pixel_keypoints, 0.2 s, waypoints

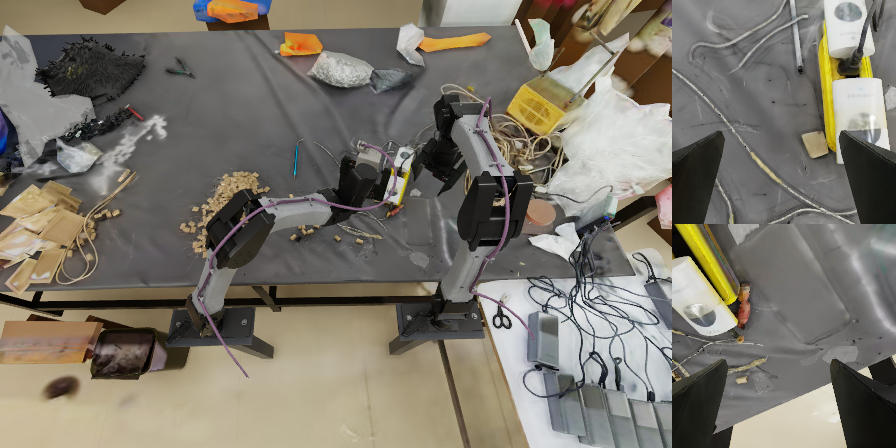R 266 -116 897, 8 37 93, 77 56 -29, 76. L 93 -139 947, 33 -61 72, 94 32 -16, 87. Camera 897, -1 -46 -89

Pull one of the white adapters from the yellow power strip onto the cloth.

R585393524564421517592439525 L531470502556444505523432504
